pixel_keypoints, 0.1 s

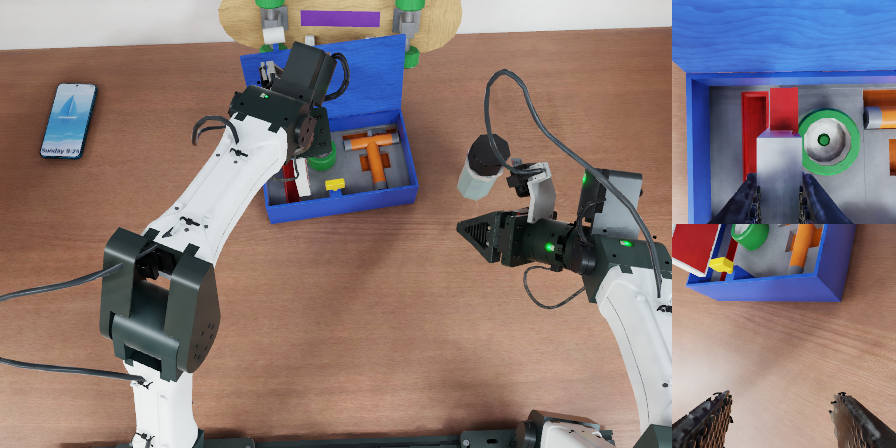R 200 2 792, -64 -18 74, 76 -9 64, 48. L -62 -133 869, -1 -8 100, 99 -14 0, 18. Camera 891, -1 -37 -93

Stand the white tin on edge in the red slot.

R718532508626511509652505506 L454373527463382524451385523
